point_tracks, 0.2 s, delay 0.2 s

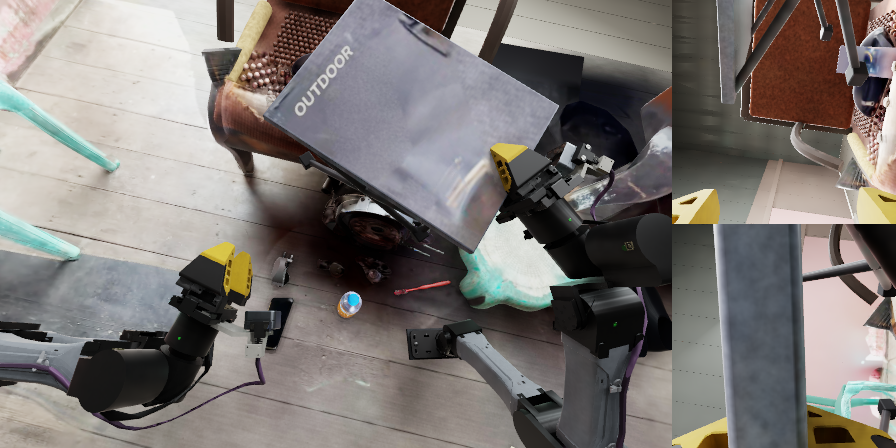R 220 -96 422, -58 -81 12, -5 18 98, 10. L -142 46 434, 41 -88 25, 5 29 95, 56. Camera 1057, 7 -36 -93
0: (554.2, 224.7, 0.407)
1: (502.5, 149.9, 0.407)
2: (490.2, 158.7, 0.437)
10: (190.7, 338.4, 0.404)
11: (244.7, 261.1, 0.470)
12: (225.3, 250.7, 0.398)

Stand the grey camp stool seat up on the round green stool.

0: (639.3, 226.1, 0.371)
1: (576.6, 146.3, 0.382)
2: (564.6, 153.5, 0.402)
10: (205.6, 339.2, 0.425)
11: (252.2, 265.2, 0.497)
12: (241.4, 255.7, 0.425)
